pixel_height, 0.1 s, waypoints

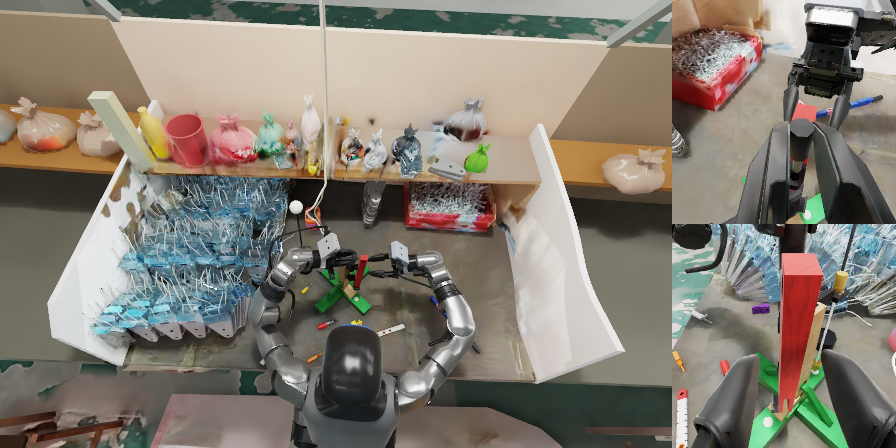R 104 902 460, -97 25 3, 3 -2 100, 37. L 53 843 461, 93 29 24, 24 1 -97, 14. Camera 1120, 0 83 56, 100 -1 0

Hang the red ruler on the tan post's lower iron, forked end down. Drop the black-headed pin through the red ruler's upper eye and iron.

R371266218500500499501 L354256274499500500486
